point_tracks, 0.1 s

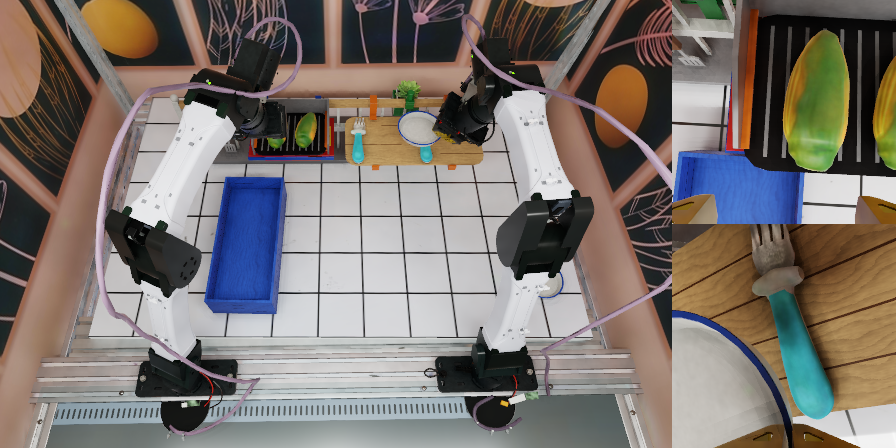R 223 -191 922, -30 13 94, 85 48 21, 3. L -150 -196 875, -1 -6 100, 100 -5 0, 48. Camera 945, 0 -48 -88
0: (477.3, 112.0, 0.808)
1: (438.2, 130.2, 0.919)
2: (446.9, 135.8, 0.924)
10: (249.1, 114.4, 0.755)
11: (277.7, 124.7, 0.875)
12: (243.5, 126.5, 0.875)

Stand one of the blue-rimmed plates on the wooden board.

0: (463.5, 103.9, 0.808)
1: (427.5, 119.1, 0.920)
2: (435.1, 124.3, 0.925)
10: (249.0, 114.5, 0.755)
11: (277.9, 124.7, 0.875)
12: (243.3, 126.5, 0.875)
